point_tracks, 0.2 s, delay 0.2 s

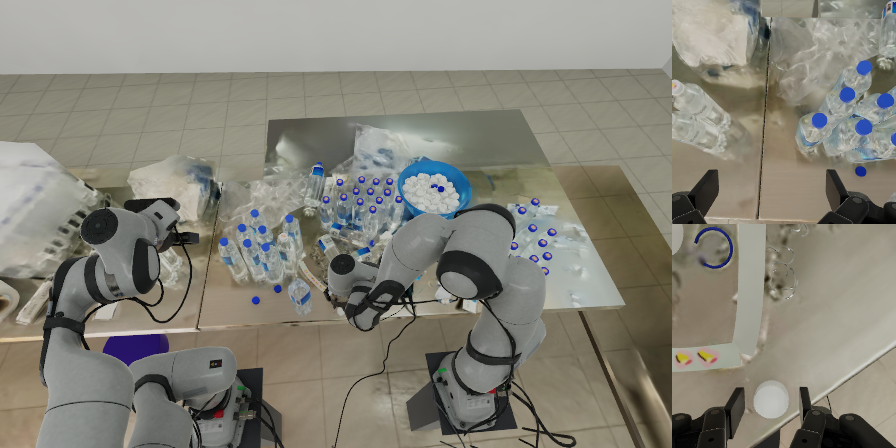R 21 310 1262, 1 56 83, 82 47 -33, 50. L -446 51 990, -3 13 99, 100 -7 3, 90. Camera 1236, -1 -56 -83
0: (341.8, 296.7, 1.163)
1: (333.9, 304.5, 1.273)
2: (349.7, 315.1, 1.250)
10: (158.3, 238.4, 0.871)
11: (198.1, 240.8, 0.992)
12: (158.9, 243.4, 0.988)

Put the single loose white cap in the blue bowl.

0: (342.0, 296.4, 1.161)
1: (334.0, 304.1, 1.271)
2: (349.8, 314.7, 1.249)
